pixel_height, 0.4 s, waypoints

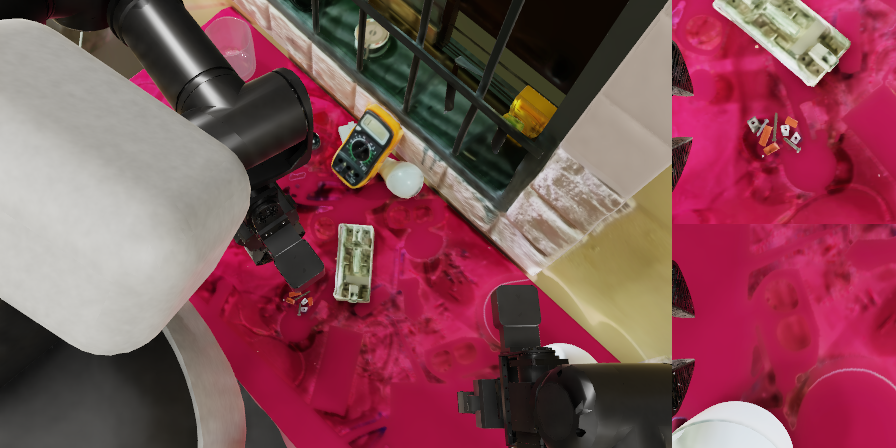R 208 852 51, 3 100 7, 100 -3 1, 29. L -86 854 275, 8 100 -2, -82 6 -57, 28. Camera 939, 0 94 35, 100 0 0

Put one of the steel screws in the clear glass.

R476402079492495503499 L284266079502513509501
